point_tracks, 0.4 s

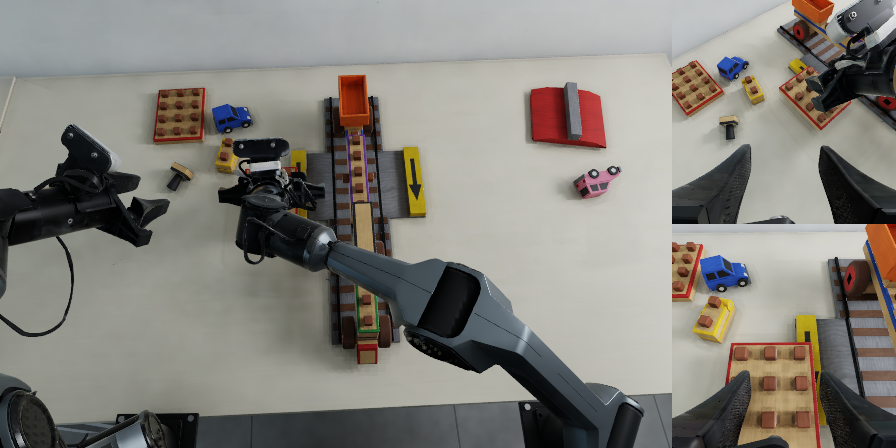R -101 -72 847, -2 -33 94, 100 -4 1, 57. L -270 -41 707, 45 -19 87, 77 57 -28, 57. Camera 827, 0 -43 -90
0: (269.3, 201.6, 0.734)
1: (253.6, 181.9, 0.847)
2: (299.3, 180.4, 0.848)
10: (66.9, 208.9, 0.602)
11: (163.6, 210.4, 0.696)
12: (127.1, 180.0, 0.717)

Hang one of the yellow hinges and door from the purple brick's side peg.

0: (270.5, 203.7, 0.752)
1: (254.9, 184.4, 0.865)
2: (300.0, 182.8, 0.866)
10: (66.9, 209.0, 0.602)
11: (163.8, 210.6, 0.696)
12: (127.0, 180.0, 0.717)
